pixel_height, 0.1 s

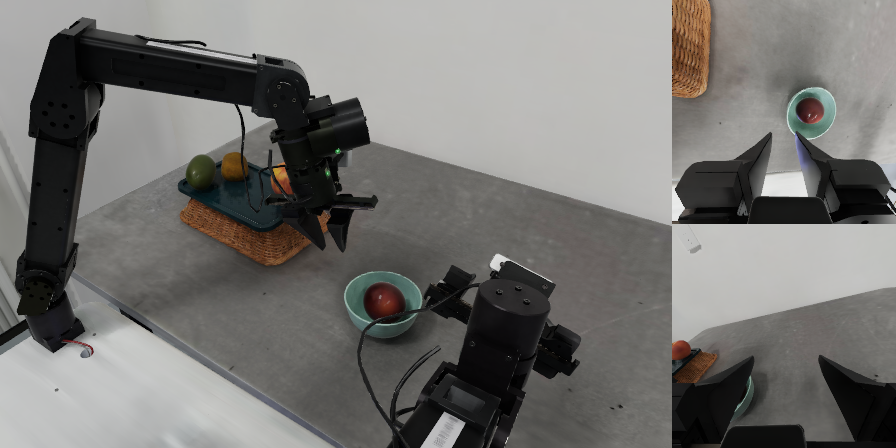R 206 424 434, 39 28 88, 85 27 -46, 85. L -10 446 578, 23 97 0, 88 -21 -42, 29. Camera 585, 0 58 82, 100 1 0

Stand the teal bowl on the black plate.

R509298165501502498501 L335248135501500500499
